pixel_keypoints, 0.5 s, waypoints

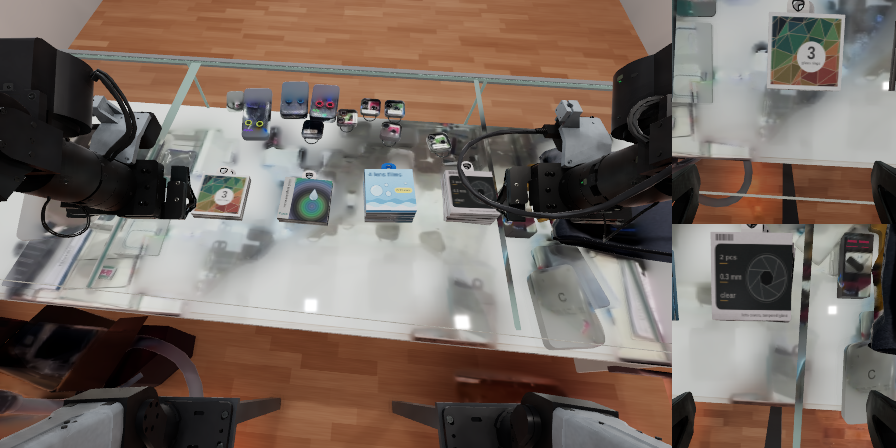R 285 -28 463, 0 12 99, 100 2 -1, 98. L -256 -33 462, 1 11 99, 100 2 -1, 98. Camera 559, 0 -46 -89

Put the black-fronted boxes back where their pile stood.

R772444480658471485745473486 L257434500363466500278464500
